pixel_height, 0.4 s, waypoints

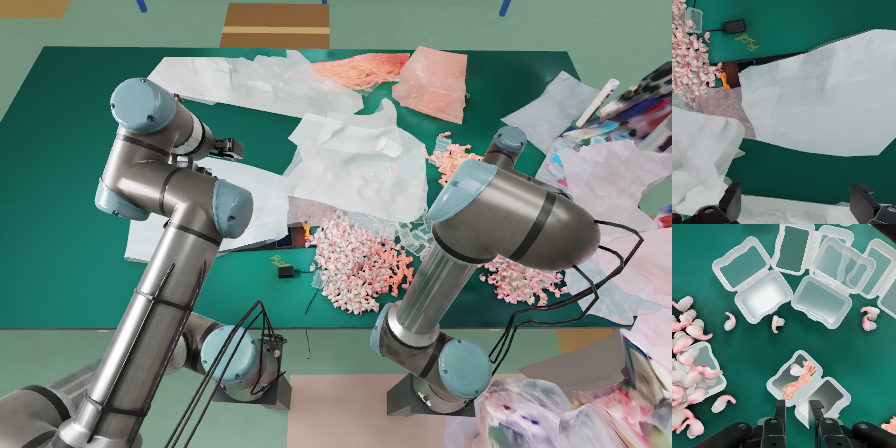R 445 1026 653, 0 100 1, -63 0 78, 22. L -253 658 541, 2 89 45, -100 0 5, 87. Camera 1078, 1 87 49, 100 -2 0

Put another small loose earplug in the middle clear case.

R490196047499533500501
